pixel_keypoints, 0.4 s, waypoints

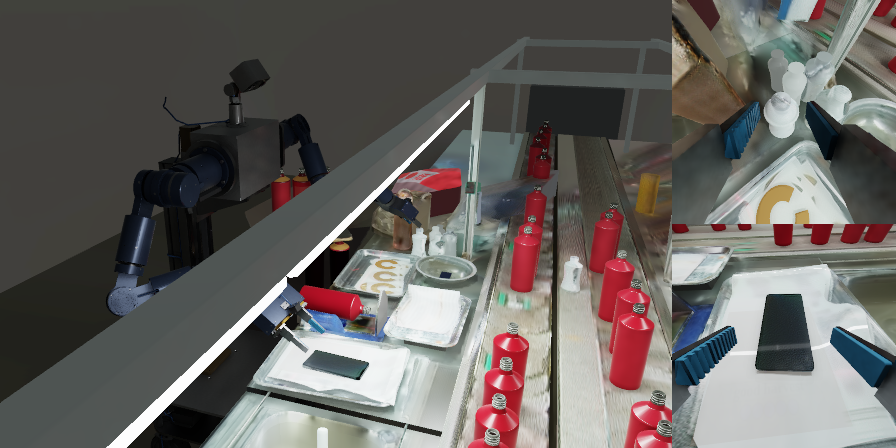R -62 297 1539, 76 64 -12, -41 33 -85, 89. L 284 -6 2165, 61 48 62, 57 28 -77, 44. Camera 881, 0 -94 -34

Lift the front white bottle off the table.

R442625500484656498468685502 L564484514589512512575503516
